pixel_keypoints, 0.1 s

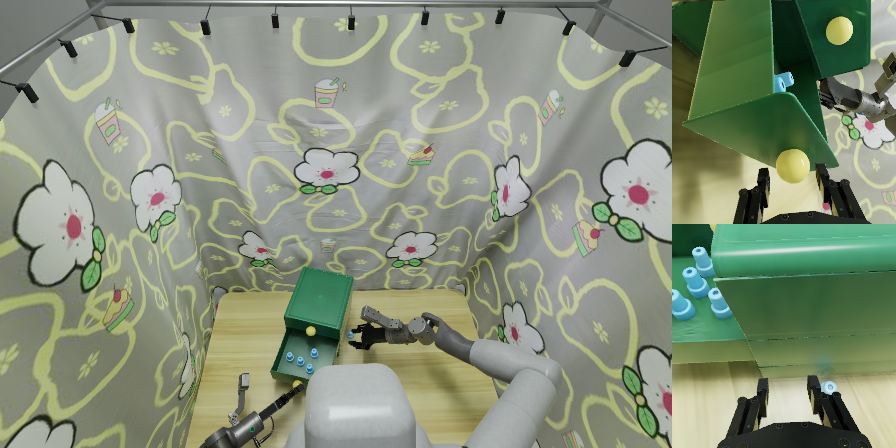R 61 391 1185, -79 25 56, 24 -71 66, 37. L -121 519 1073, 73 -32 60, 35 -58 -74, 45. Camera 1257, 1 -68 -73

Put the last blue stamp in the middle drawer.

R547658530516674525520648530 L429784500464742497459750503
